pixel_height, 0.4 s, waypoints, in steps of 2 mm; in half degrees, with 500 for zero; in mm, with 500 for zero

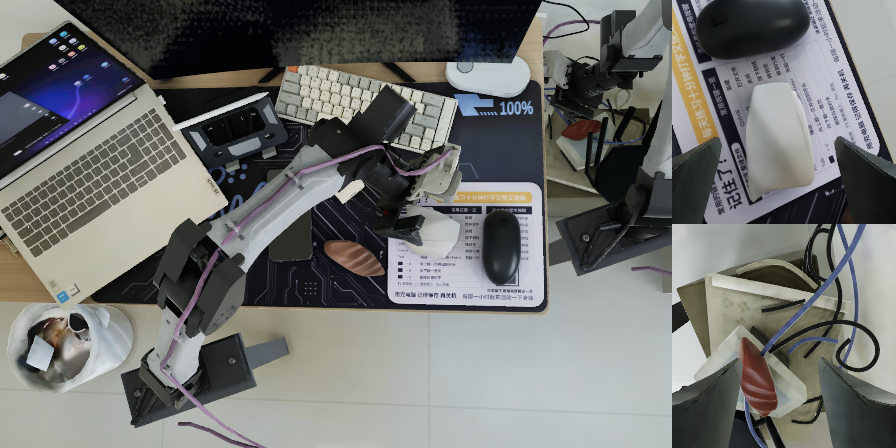R 363 1221 429, -41 91 5, 24 5 97, 56. L 43 899 138, 72 53 -45, -37 -25 -89, 86. Camera 1724, -11 98 14, 99 12 0

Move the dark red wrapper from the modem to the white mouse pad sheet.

R576119236476474463499 L428216413501500500499
